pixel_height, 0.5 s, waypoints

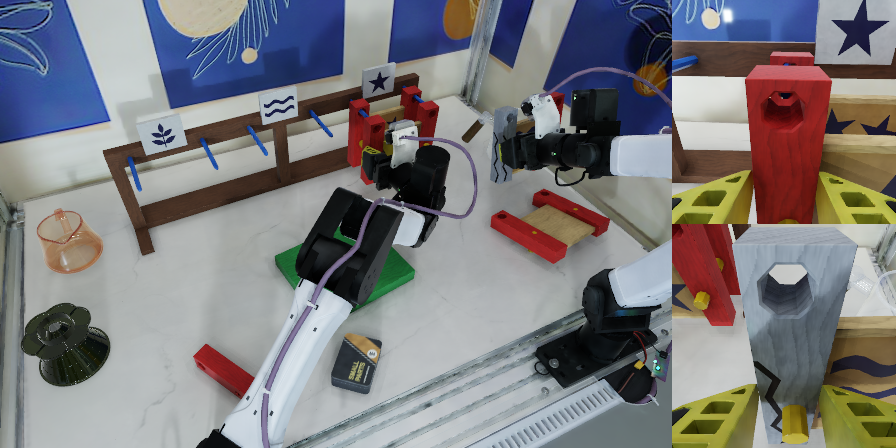R 348 548 770, -40 50 77, 89 2 45, 32. L 86 565 788, -45 -1 89, 89 0 45, 33. Camera 693, 0 70 71, 100 0 0

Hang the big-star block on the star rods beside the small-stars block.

R511147145500500500468 L374143131500500500467
